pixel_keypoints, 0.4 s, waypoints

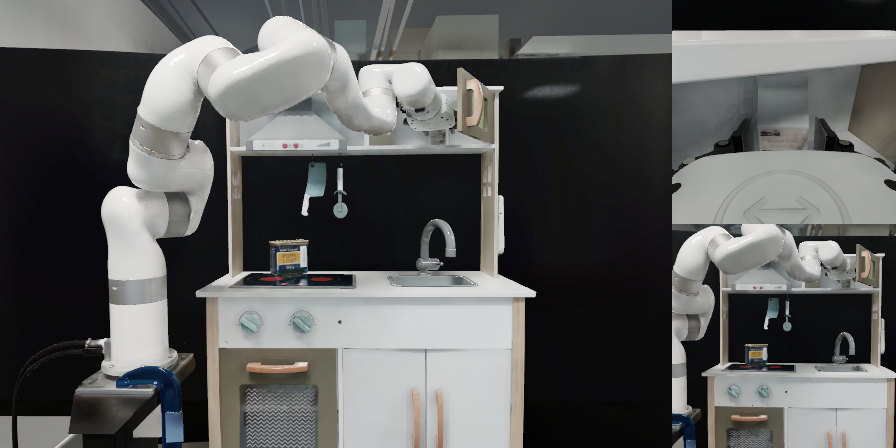R 265 -244 1103, 42 13 90, 91 1 -42, 58. Camera 450, -1 -100 -4

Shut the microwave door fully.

R590325469586353471615350473
